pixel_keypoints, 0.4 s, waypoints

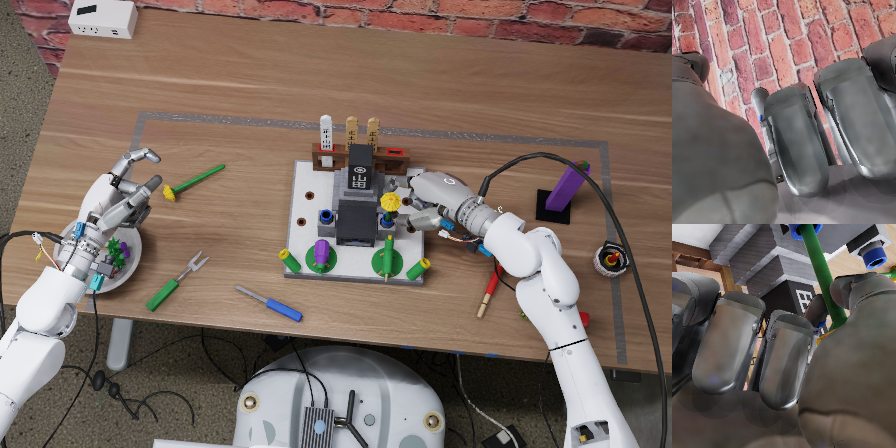R 98 -30 1307, -71 31 64, 6 92 -38, 6, tips -19 -156 234, -18 -168 234, -2 -142 143, 18 -144 136, 36 -150 126. L -294 -85 1153, 94 -33 -5, -21 -71 67, 38, tips -49 140 233, -47 185 233, -14 143 136, 7 145 130, 26 151 122. Camera 1352, 0 -38 -92

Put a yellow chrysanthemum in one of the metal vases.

R603448510550473508552488510t500501501i500500500m500500500r500500500 L255460500321405501323442499t500501500i500499500m500500500l500500500
